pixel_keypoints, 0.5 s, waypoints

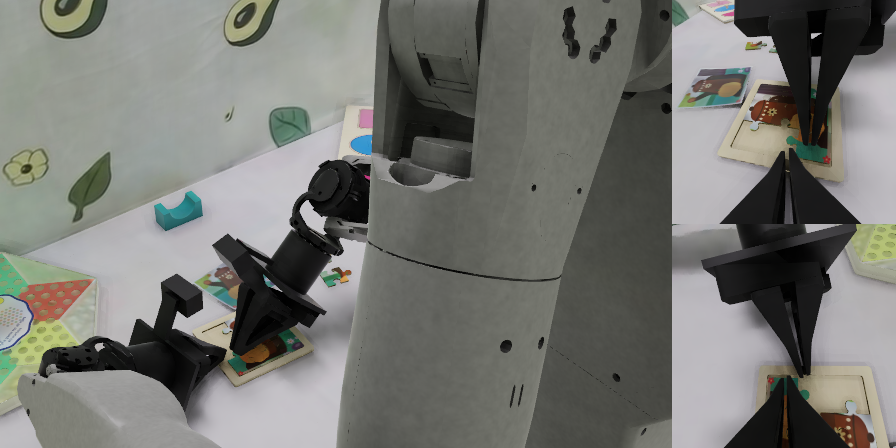R -110 139 1125, -57 82 3, -57 -43 70, 2. L -140 153 1130, 61 -4 79, 73 43 -54, 4. Camera 823, 0 -80 -61

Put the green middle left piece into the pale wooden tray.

R465549500415688496398663505 L303722500389707499374689501
